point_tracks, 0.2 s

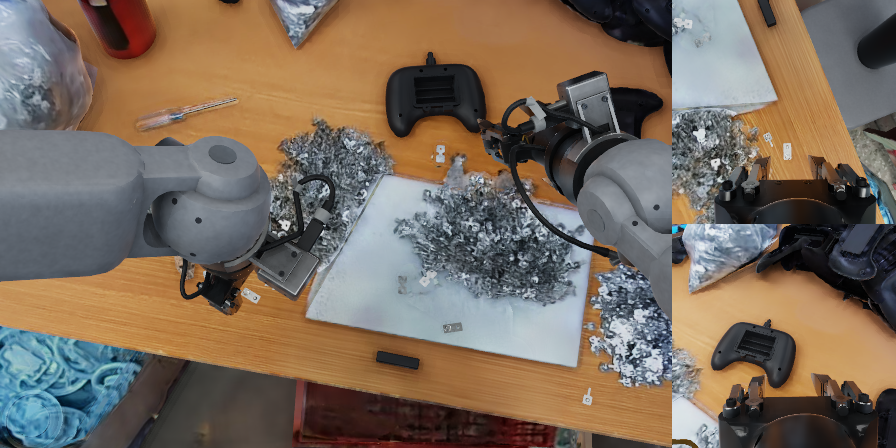R 192 -125 1058, -24 -34 91, 92 -37 11, 51. L -99 71 1020, 1 31 95, -52 81 -26, 42. Camera 1038, 0 -30 -95
0: (549.7, 141.9, 0.949)
1: (474.7, 126.3, 1.054)
2: (530.1, 104.7, 1.062)
10: (235.1, 258.4, 0.906)
11: (231.8, 311.6, 1.012)
12: (262.3, 265.3, 1.028)

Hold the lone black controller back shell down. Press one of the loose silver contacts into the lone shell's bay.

0: (550.3, 143.0, 0.950)
1: (475.4, 127.2, 1.055)
2: (529.9, 106.0, 1.063)
10: (235.8, 256.9, 0.907)
11: (231.3, 309.1, 1.013)
12: (261.6, 263.6, 1.029)
